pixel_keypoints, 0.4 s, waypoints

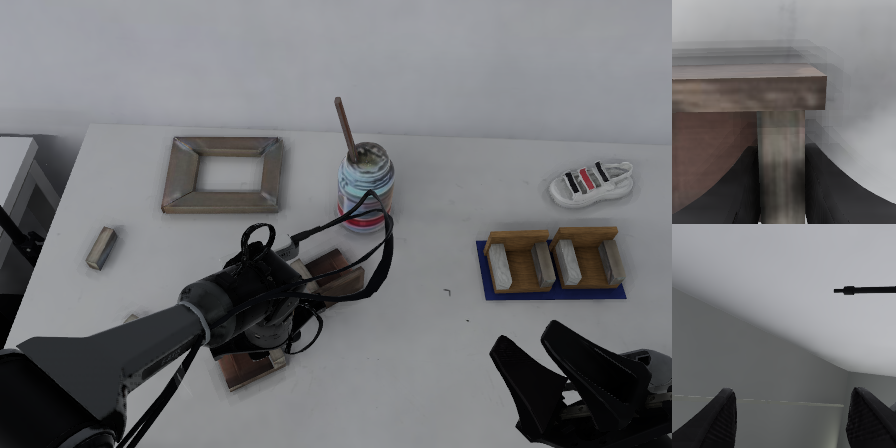R 140 91 425, -70 -72 -5, -43 37 82, 46. L -85 154 774, -7 45 89, 89 -38 26, 16. Camera 762, 0 -56 -83

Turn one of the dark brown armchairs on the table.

R807859502727677504666701495 L429643505436680501421690506
